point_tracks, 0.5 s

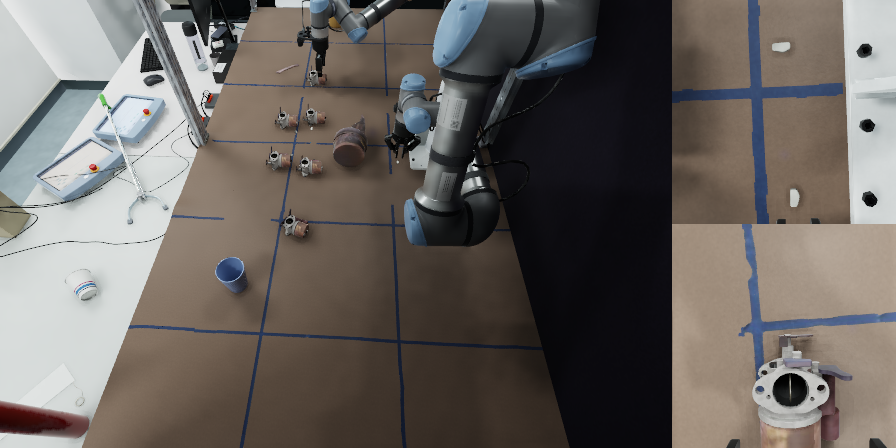R -69 -729 1657, 1 56 83, 13 -82 56, 88. L 248 -271 1349, 1 56 83, 99 8 -7, 20. Camera 1017, -1 -56 -83
0: (320.3, 46.6, 1.557)
1: (319.8, 78.0, 1.627)
2: (323.2, 64.9, 1.687)
10: (404.2, 130.1, 1.250)
11: (404.9, 154.8, 1.348)
12: (394.5, 154.1, 1.351)

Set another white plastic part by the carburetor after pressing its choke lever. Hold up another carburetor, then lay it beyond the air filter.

0: (320.4, 51.5, 1.575)
1: (320.0, 82.3, 1.644)
2: (323.3, 69.2, 1.704)
10: (403.3, 134.2, 1.266)
11: (404.1, 158.3, 1.364)
12: (393.6, 157.6, 1.367)
